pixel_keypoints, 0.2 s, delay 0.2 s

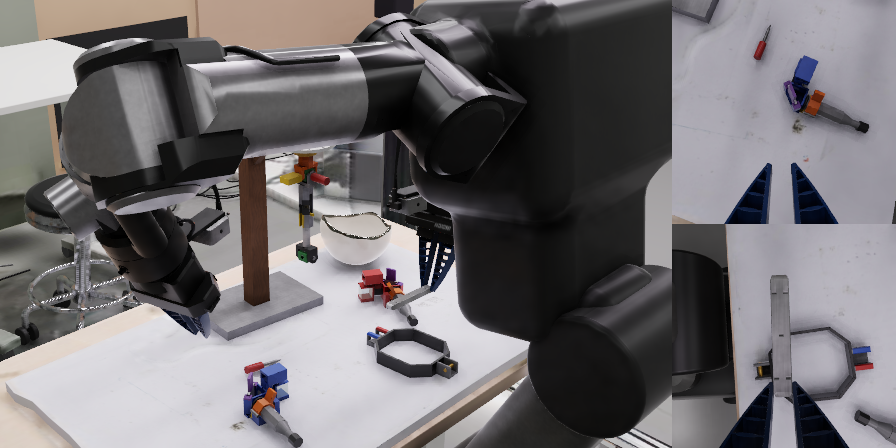R 143 87 1383, -20 98 7, -67 -19 72, 14. L -180 138 1194, 25 63 74, 87 20 -45, 14. Camera 768, 0 -92 -40

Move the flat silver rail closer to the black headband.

R580581493565699500556691493 L328577500373661501354654499
